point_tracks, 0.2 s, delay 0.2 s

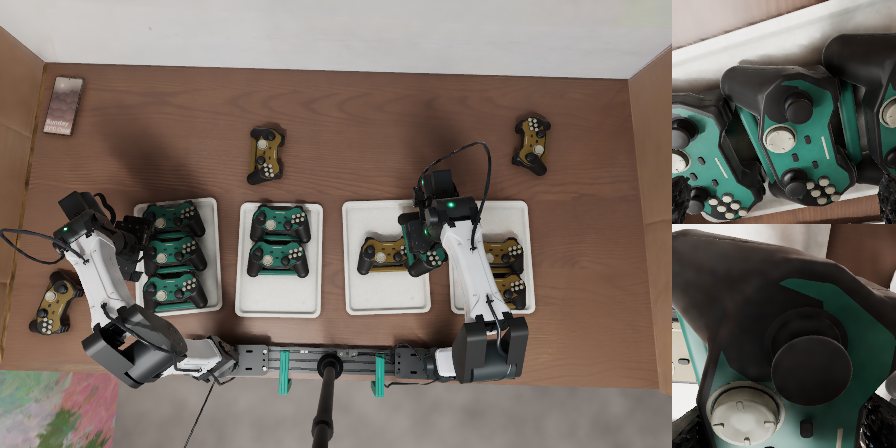R 209 37 1040, -2 23 97, 99 -16 6, 63. L -440 64 1023, 2 18 98, 19 -97 17, 92. Camera 1147, 1 -17 -99
0: (438.6, 228.2, 0.924)
1: (408.7, 242.6, 1.038)
2: (443.5, 237.0, 1.043)
10: (117.2, 244.8, 0.905)
11: (149.8, 228.1, 1.033)
12: (137.1, 275.9, 1.014)

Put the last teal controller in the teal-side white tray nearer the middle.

0: (408.1, 227.7, 0.908)
1: (390.2, 241.6, 1.024)
2: (407.0, 234.6, 1.028)
10: (84.5, 258.6, 0.898)
11: (109.9, 239.5, 1.025)
12: (114.4, 288.1, 1.007)
